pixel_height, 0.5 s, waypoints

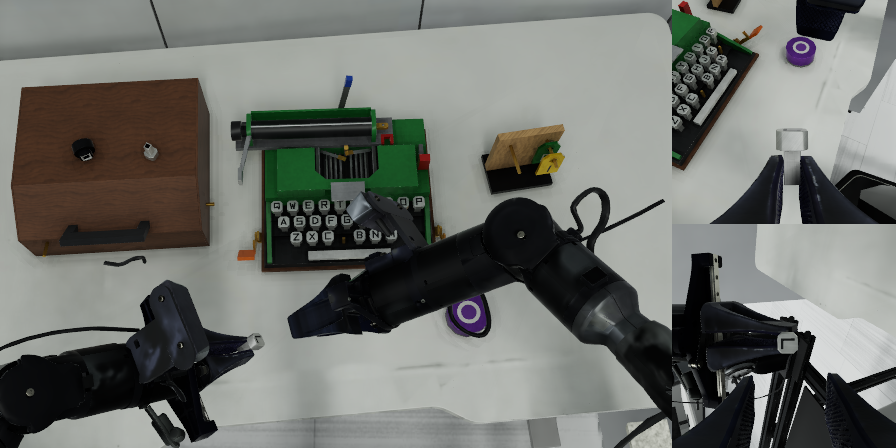R -21 690 171, -83 52 -19, 49 85 19, 35. L -100 730 150, 70 65 30, 43 -4 -90, 8. Camera 946, 0 93 37, 100 0 0

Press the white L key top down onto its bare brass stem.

R303301253473531483501 L243325204531486507492
